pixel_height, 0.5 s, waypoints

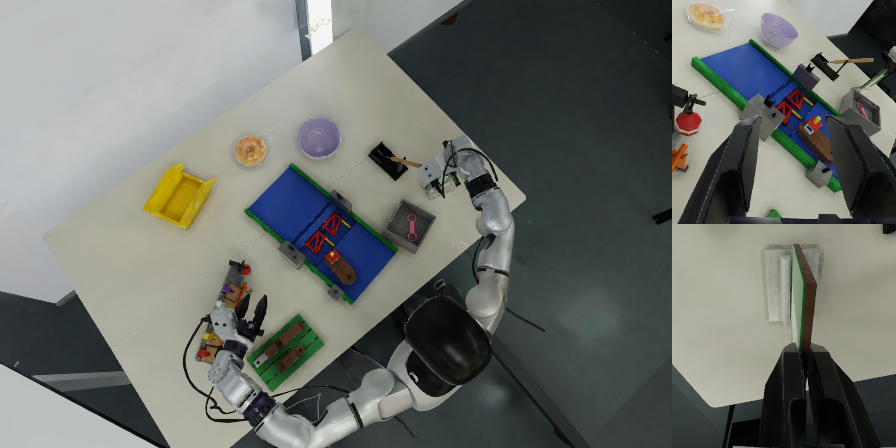R 302 1096 491, 6 99 9, -42 -5 91, 5. L -182 990 132, 28 29 91, 90 -42 -14, 40. Camera 1215, 0 95 30, 100 0 0

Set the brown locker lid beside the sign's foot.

R445173117499499500495 L256299225500500500499
